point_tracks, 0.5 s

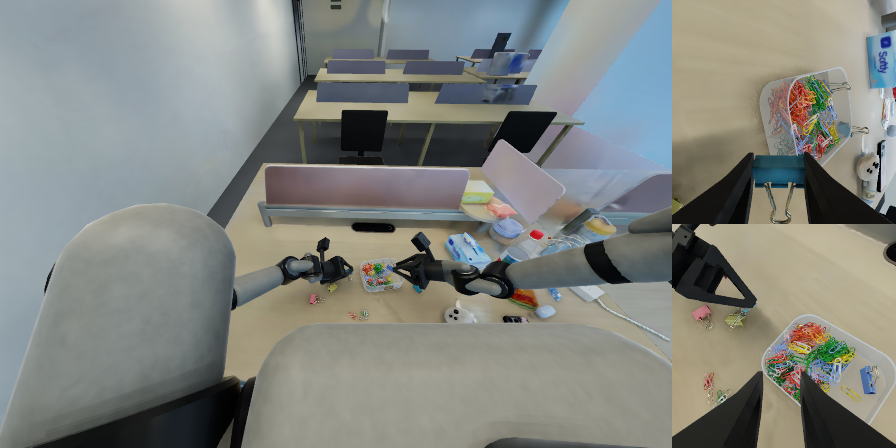R 193 136 623, -72 8 69, 62 -38 69, 24. L 39 162 702, 70 15 70, 68 -45 -58, 32. Base. Camera 689, 0 -71 -71
0: (439.5, 270.6, 0.540)
1: (395.1, 271.4, 0.608)
2: (400.8, 264.0, 0.638)
10: (321.6, 270.6, 0.618)
11: (352.6, 267.9, 0.687)
12: (342.1, 272.6, 0.717)
base: (0.000, 0.000, 0.000)

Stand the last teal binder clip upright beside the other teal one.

0: (432.4, 271.7, 0.551)
1: (388.6, 271.6, 0.614)
2: (394.4, 263.9, 0.646)
10: (326.5, 276.6, 0.610)
11: (355.3, 265.3, 0.685)
12: (347.9, 273.2, 0.708)
base: (0.000, 0.000, -0.001)
